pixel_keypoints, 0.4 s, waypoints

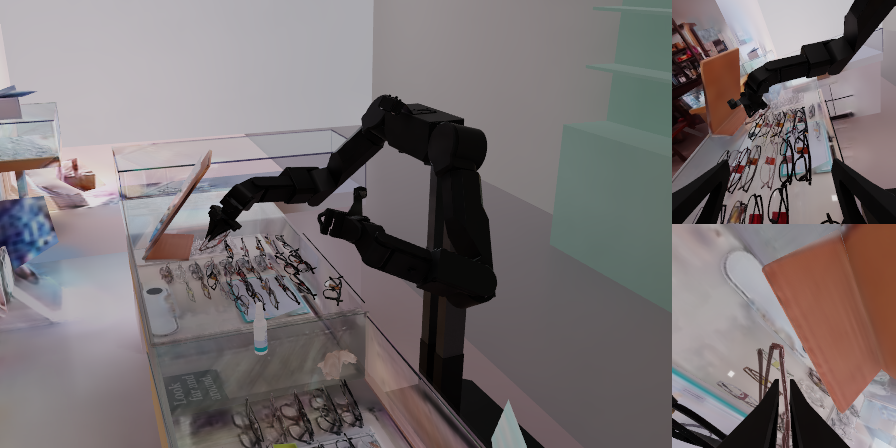R -394 42 2133, -63 76 13, -74 -65 18, 8. L -6 -9 1793, -49 -21 85, 83 17 52, 80. Base. Camera 1010, 0 -94 -34

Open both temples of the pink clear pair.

R401470495380519496375513495 L521509500514500501481490499 B500500500
